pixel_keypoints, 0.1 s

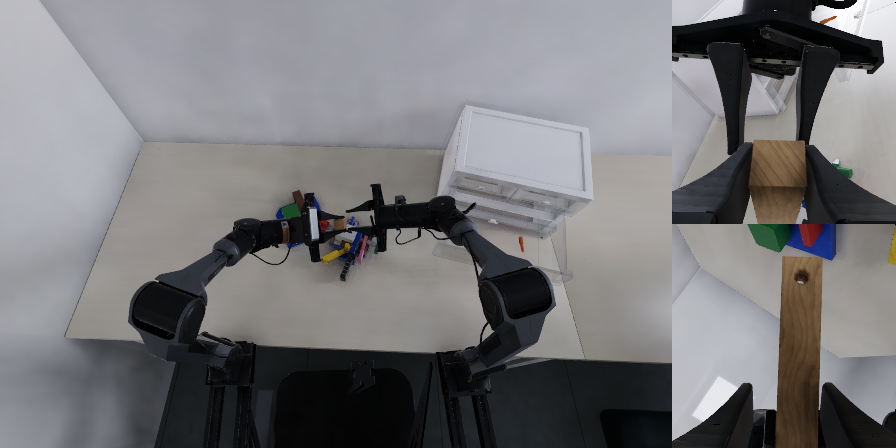R 42 -11 872, -88 6 48, 10 99 6, 37. L 7 1 852, 90 -11 41, 10 99 4, 26. Camera 992, -1 -46 -89

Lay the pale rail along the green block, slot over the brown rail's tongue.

R566491496519478497522515496 L457509500504510500502491500
